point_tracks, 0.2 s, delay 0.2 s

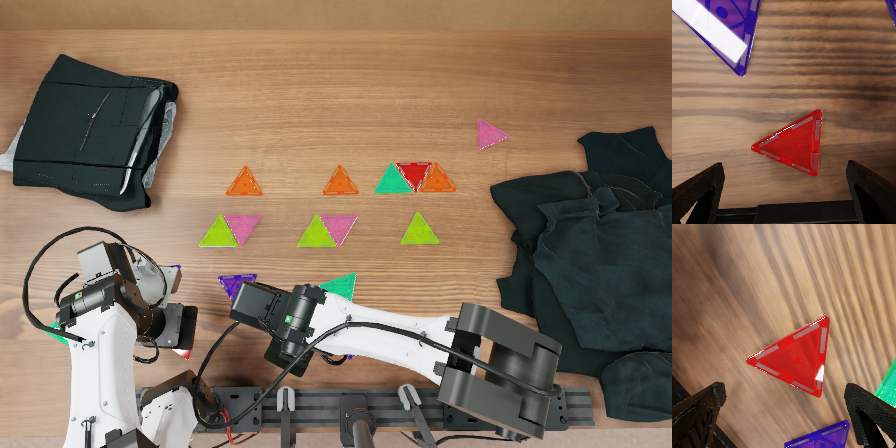R -60 185 846, -10 28 95, 45 -84 29, 85. L -286 179 836, 0 32 95, 100 4 -2, 85. Camera 899, 0 -32 -95
0: (303.4, 327.0, 0.731)
1: (286.2, 361.2, 0.830)
2: (315.3, 305.5, 0.861)
10: (138.8, 320.4, 0.722)
11: (196.7, 331.9, 0.835)
12: (135.0, 328.9, 0.837)

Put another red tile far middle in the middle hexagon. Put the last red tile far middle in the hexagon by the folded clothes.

0: (300.9, 324.9, 0.727)
1: (283.5, 358.9, 0.827)
2: (311.6, 302.4, 0.857)
10: (139.3, 325.1, 0.726)
11: (197.1, 335.8, 0.839)
12: (135.2, 334.0, 0.840)
